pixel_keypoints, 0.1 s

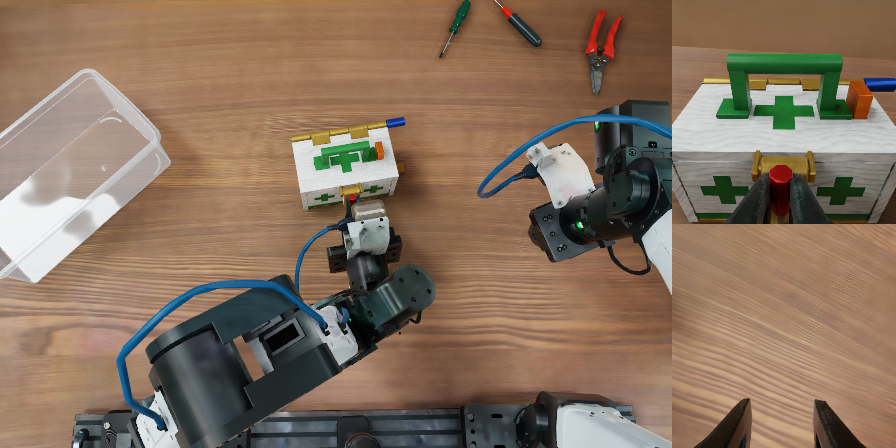R 278 10 669, -7 15 99, 92 -37 12, 30. L 26 -28 745, -17 -87 46, 98 -17 5, 9. Camera 786, 0 -31 -95

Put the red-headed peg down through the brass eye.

R762489500692522500726500500 L534585506525471506510475506
